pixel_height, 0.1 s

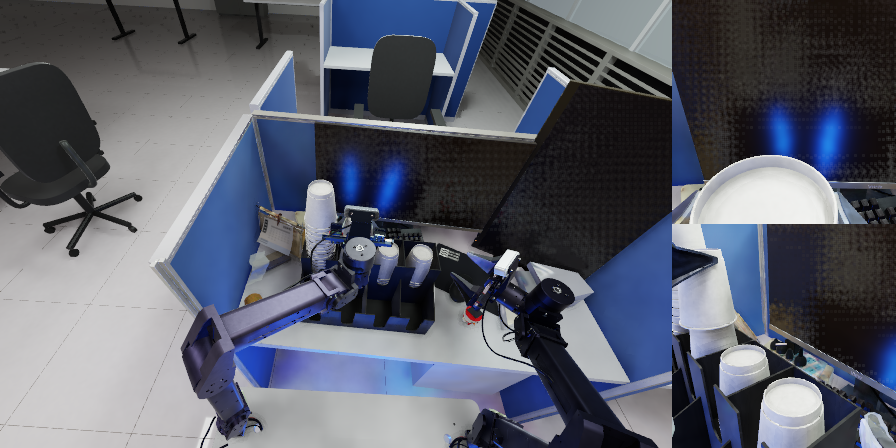R 345 579 396, -71 1 71, 71 2 71, 88. L 76 523 498, 9 3 100, 100 3 -9, 63. Camera 869, 2 74 68, 100 -3 0

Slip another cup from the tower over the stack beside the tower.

R463266290500500500500 L358229310501500499494
